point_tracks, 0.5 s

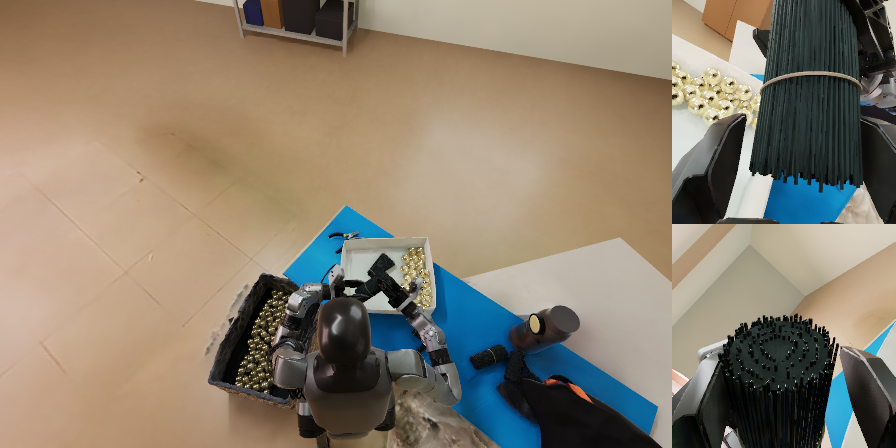R 140 168 1099, -66 -72 23, 37 -5 93, 55. L 89 208 1120, 100 -4 5, 6 51 -86, 58. Camera 1233, 0 -53 -85
0: (409.3, 308.9, 1.072)
1: (378.4, 281.2, 1.064)
2: (384.8, 276.4, 1.134)
10: (326.1, 292.3, 1.114)
11: (366.1, 299.1, 1.087)
12: (362.9, 282.5, 1.153)

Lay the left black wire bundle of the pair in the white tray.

0: (409.2, 308.9, 1.073)
1: (377.1, 282.0, 1.054)
2: (385.8, 275.7, 1.148)
10: (326.3, 291.9, 1.115)
11: (365.4, 294.8, 1.104)
12: (364.0, 286.7, 1.136)
